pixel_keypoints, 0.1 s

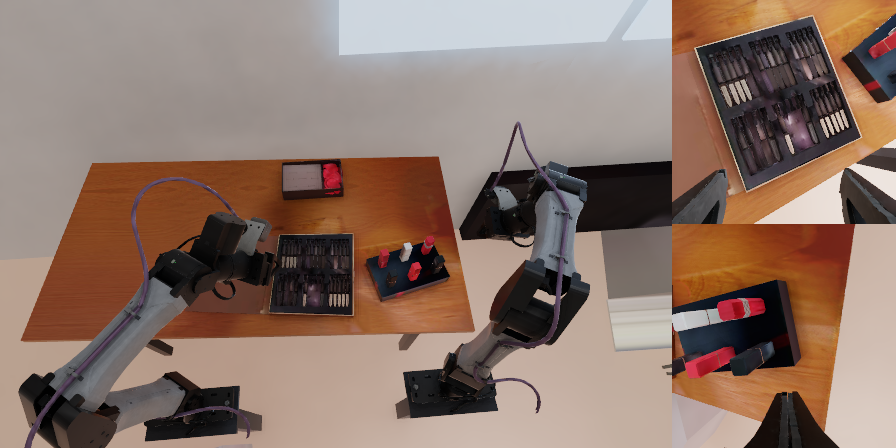R 356 22 895, -35 29 89, 94 9 34, 0. L -156 85 823, 42 4 91, 89 20 -41, 57. Camera 986, -1 -51 -86

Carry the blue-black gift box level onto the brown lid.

R685491521641515512646516513 L412563521461566511437552514
